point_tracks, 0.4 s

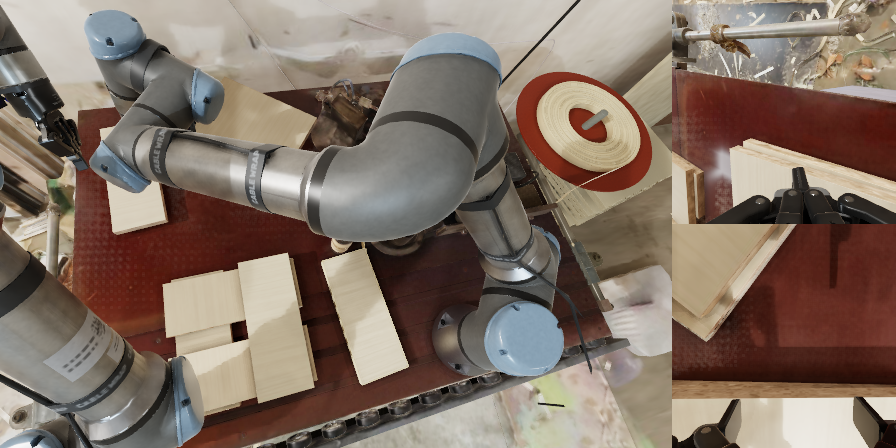R -409 -158 731, -29 38 88, 32 90 -28, 88. L -551 -129 687, 14 79 60, -32 -54 78, 0. Camera 747, 11 -34 -93
0: (145.6, 120.3, 0.625)
1: (153.9, 135.6, 0.746)
2: (161.5, 175.1, 0.716)
10: (41.7, 108.6, 0.615)
11: (82.1, 162.6, 0.695)
12: (79.3, 166.2, 0.679)

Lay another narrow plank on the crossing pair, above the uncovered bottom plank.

0: (147.3, 122.7, 0.633)
1: (155.5, 137.6, 0.754)
2: (163.0, 176.7, 0.723)
10: (44.9, 111.1, 0.622)
11: (84.4, 164.4, 0.701)
12: (81.6, 168.0, 0.686)
